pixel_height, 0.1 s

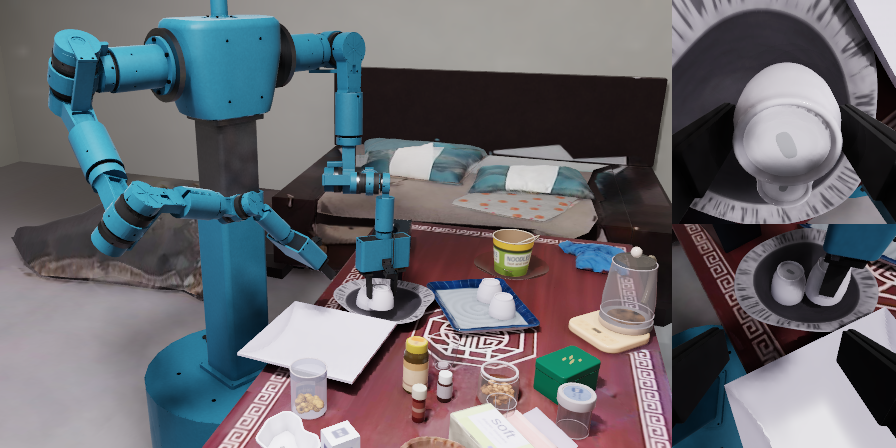R -39 712 1605, 52 74 42, 63 0 -78, 72. L 122 792 1637, -2 100 -6, -93 -4 -38, 63. Base. Camera 875, 0 34 94, 100 0 0

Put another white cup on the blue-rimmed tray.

R321269164500500500500 L392282108501496500493 B500500500
